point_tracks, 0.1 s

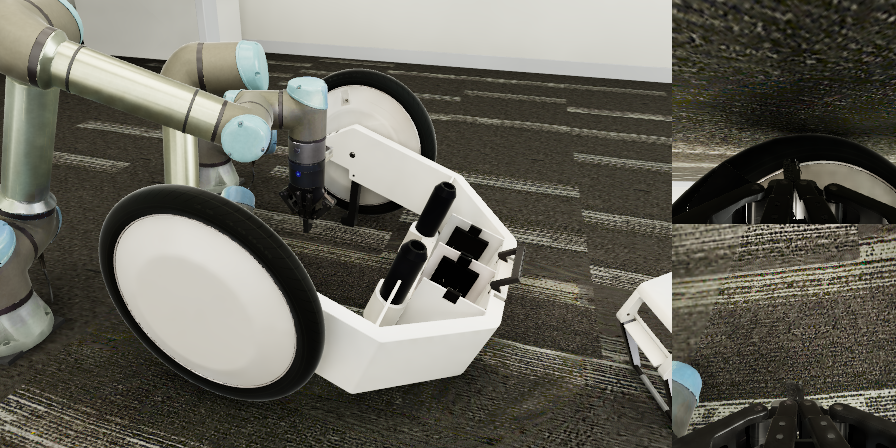R -62 5 1125, -2 83 56, 91 24 -33, 0. L -240 204 955, -7 84 -54, 100 4 -7, 0. Camera 707, 0 -87 -49
0: (307.0, 178.2, 1.058)
1: (303.8, 225.0, 1.128)
2: (311.9, 227.2, 1.122)
10: (220.2, 275.8, 1.020)
11: (212.8, 333.4, 0.954)
12: (202.4, 332.7, 0.956)

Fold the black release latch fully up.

0: (312.9, 178.2, 1.069)
1: (314.2, 214.8, 1.163)
2: (322.6, 216.5, 1.158)
10: (205.9, 260.1, 1.019)
11: (196.1, 314.5, 0.946)
12: (185.6, 313.9, 0.948)
